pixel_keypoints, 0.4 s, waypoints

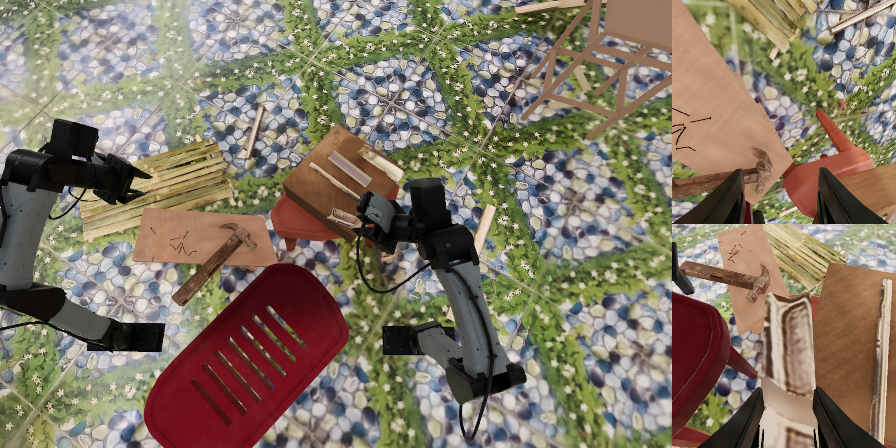R 53 2 763, -77 -6 63, 33 -89 32, 29. L -482 -99 843, 29 2 96, 44 -89 -11, 44. Camera 1199, 0 -27 -96

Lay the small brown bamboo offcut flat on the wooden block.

R554405575514408589519399576 L262430500314421500303460501
